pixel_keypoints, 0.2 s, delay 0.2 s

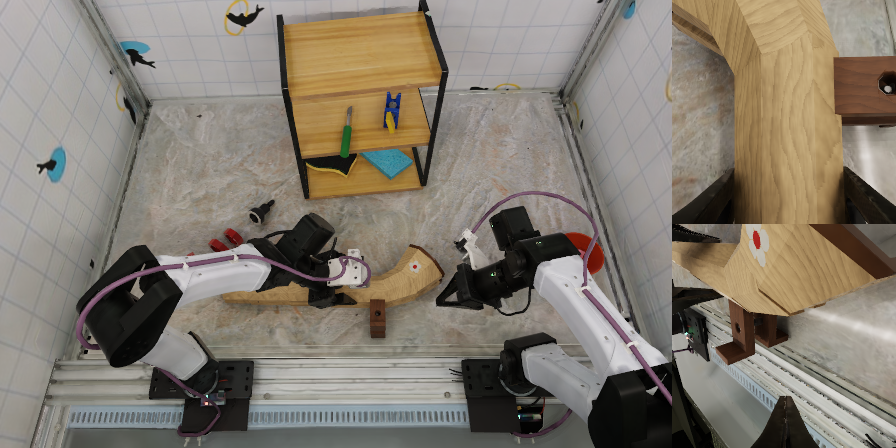R 199 143 868, -66 41 63, 75 28 60, 0. L 31 133 946, 67 36 65, -3 89 -46, 54. Camera 951, -4 -49 -87

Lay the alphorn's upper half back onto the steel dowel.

L475573507515622510515580505
